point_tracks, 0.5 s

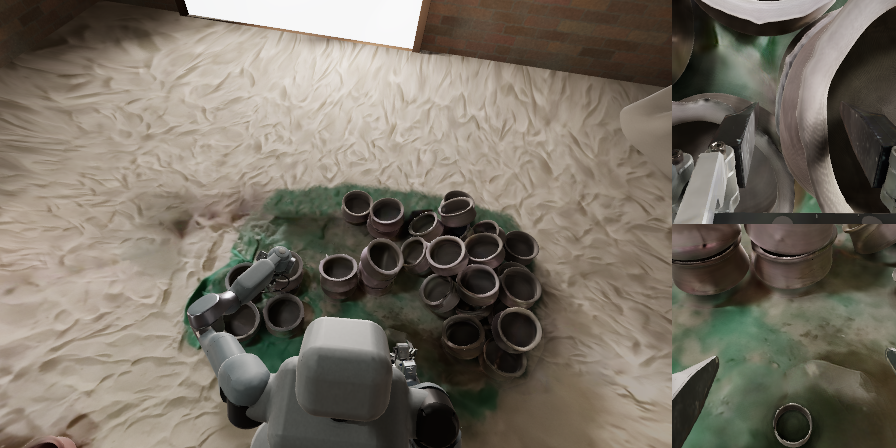R 228 464 1355, -7 -34 94, 100 -5 6, 101. L -289 267 1575, -24 45 86, 39 -77 51, 51. Camera 1626, 1 -56 -83
0: (401.1, 362.5, 1.242)
1: (378.4, 341.9, 1.351)
2: (408.5, 339.7, 1.358)
10: (275.7, 273.4, 1.472)
11: (277.2, 275.3, 1.594)
12: (269.7, 288.5, 1.557)

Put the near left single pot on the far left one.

10: (268.0, 275.9, 1.413)
11: (271.2, 277.7, 1.536)
12: (263.4, 291.9, 1.499)
